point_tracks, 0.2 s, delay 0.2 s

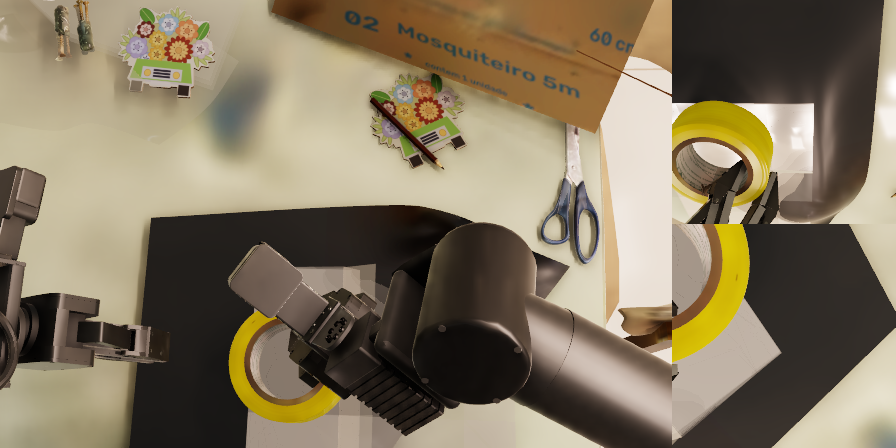R -20 101 837, -27 -5 96, 61 -78 13, 28. L -171 111 757, 65 22 73, 76 -15 -63, 13. Camera 913, 0 -26 -97
0: (349.8, 347.9, 0.722)
1: (301.1, 343.8, 0.834)
2: (330.3, 305.7, 0.840)
10: (25.7, 330.0, 0.669)
11: (158.9, 345.2, 0.747)
12: (136.2, 347.5, 0.768)

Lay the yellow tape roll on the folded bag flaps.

0: (350.9, 347.8, 0.725)
1: (310.9, 332.9, 0.839)
2: (323.1, 317.0, 0.841)
10: (25.8, 330.1, 0.669)
11: (159.3, 345.3, 0.746)
12: (136.0, 347.6, 0.768)
